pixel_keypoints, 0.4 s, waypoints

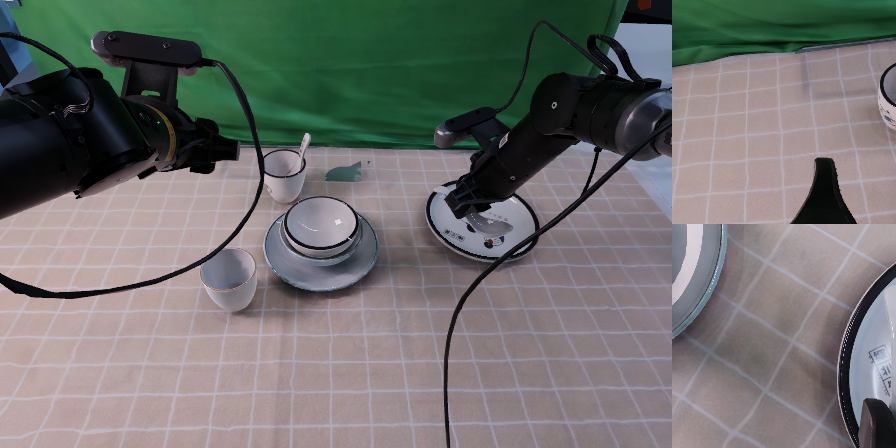R 187 -26 607, -22 42 88, 84 -37 39, 16. L -174 -94 477, -8 -17 98, 99 13 10, 42. Camera 518, 3 -68 -73

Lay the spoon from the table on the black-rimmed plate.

R697394601648460596659455581 L395361658427369621382357615
